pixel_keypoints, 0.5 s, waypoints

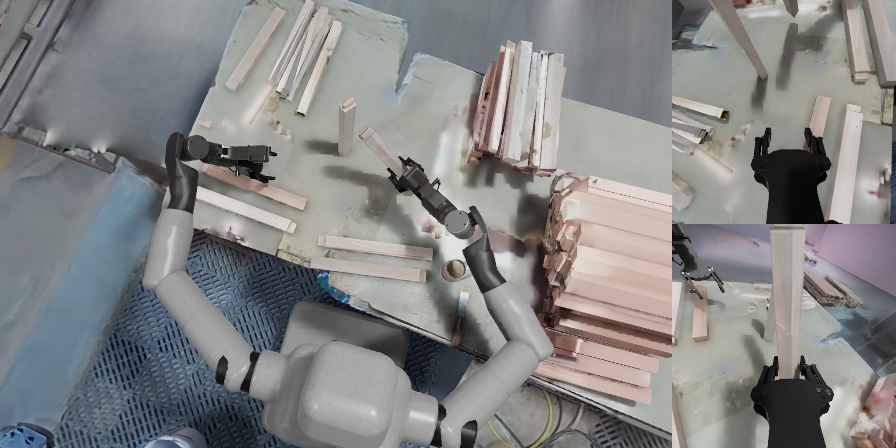R 168 -160 1346, -54 -65 54, 70 -70 -14, 36. L -186 -168 1412, 69 8 72, -7 100 -5, 62. Camera 1447, 0 -22 -98

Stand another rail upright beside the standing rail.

R566432539543378499549374506 L390406503402450517413409525
